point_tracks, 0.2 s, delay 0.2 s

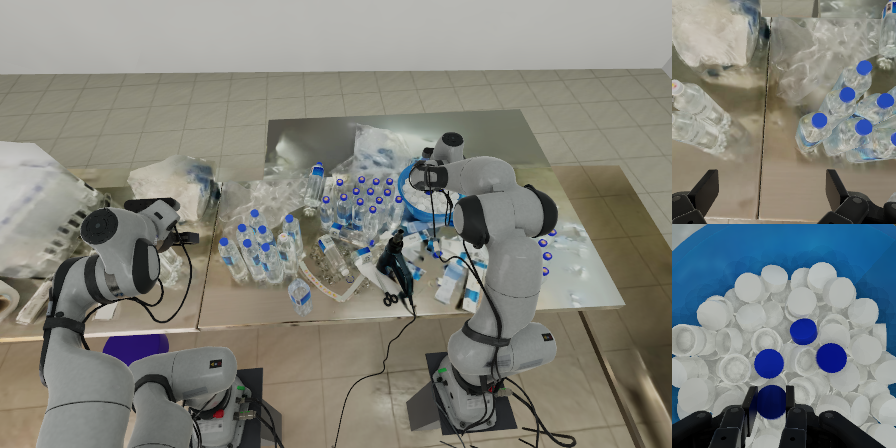R 387 -141 1448, 3 38 93, 99 12 -9, 27. L -446 51 990, -3 13 99, 100 -7 3, 90. Camera 1236, -1 -56 -83
0: (436.0, 175.5, 1.337)
1: (423.6, 189.5, 1.450)
2: (435.1, 190.7, 1.446)
10: (158.3, 238.4, 0.871)
11: (198.1, 240.8, 0.992)
12: (158.9, 243.4, 0.988)

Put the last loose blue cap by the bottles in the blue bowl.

0: (436.1, 175.7, 1.335)
1: (427.0, 190.1, 1.447)
2: (431.9, 190.6, 1.445)
